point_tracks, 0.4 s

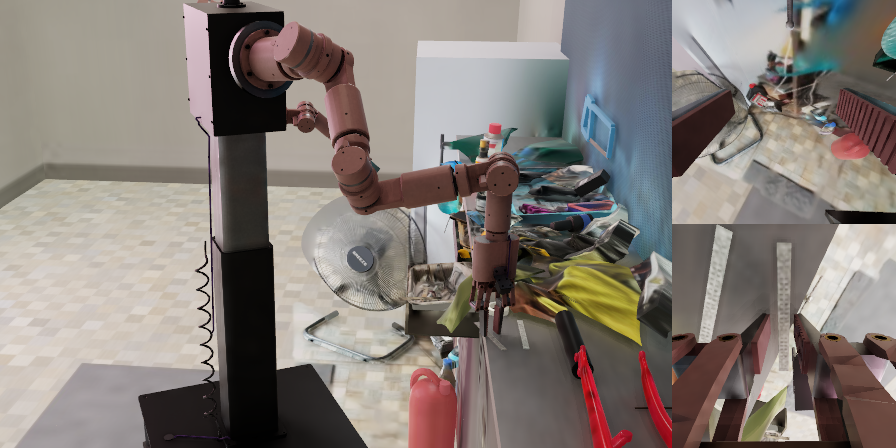R 306 204 1594, 0 94 34, -96 10 -27, 22. L 125 -194 2732, 68 52 51, 37 36 -86, 81. Base. Camera 928, 0 -94 -34
0: (494.3, 271.0, 1.554)
1: (500.0, 325.4, 1.600)
2: (481.0, 328.3, 1.588)
10: (349.1, 146.8, 2.670)
11: (379.0, 171.5, 2.689)
12: (366.8, 162.7, 2.775)
base: (0.000, 0.000, 0.000)

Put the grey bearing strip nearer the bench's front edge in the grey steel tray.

0: (494.3, 272.6, 1.554)
1: (500.0, 327.0, 1.600)
2: (481.0, 329.8, 1.588)
10: (349.1, 146.9, 2.670)
11: (379.0, 171.6, 2.689)
12: (366.8, 162.7, 2.776)
